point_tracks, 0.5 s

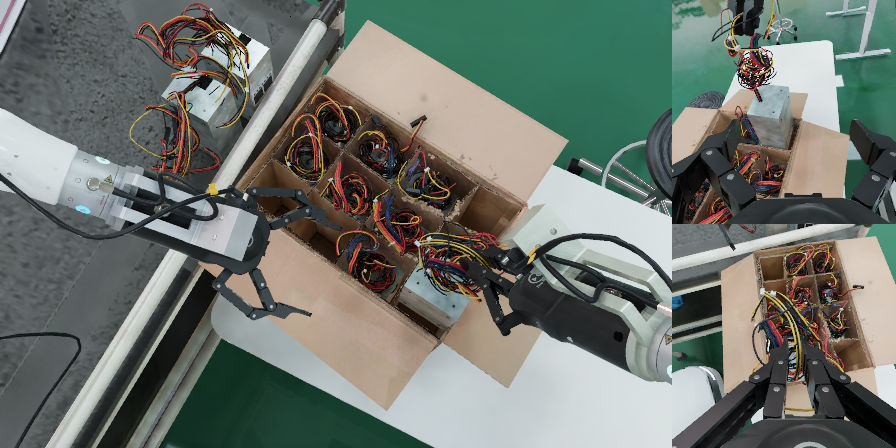R 153 41 767, -47 -23 85, 71 -67 21, 11. L -8 57 793, 87 35 35, -33 94 -11, 99. Camera 1070, 0 -29 -96
0: (552.1, 294.2, 0.665)
1: (463.3, 269.9, 0.764)
2: (482.1, 250.7, 0.770)
10: (233.6, 237.8, 0.751)
11: (312.1, 322.1, 0.786)
12: (346.3, 224.9, 0.799)

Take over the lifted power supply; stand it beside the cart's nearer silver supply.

0: (540.6, 311.9, 0.586)
1: (438.0, 278.8, 0.679)
2: (450.0, 263.5, 0.683)
10: (244.5, 227.8, 0.742)
11: (307.7, 316.6, 0.796)
12: (350.7, 224.2, 0.808)
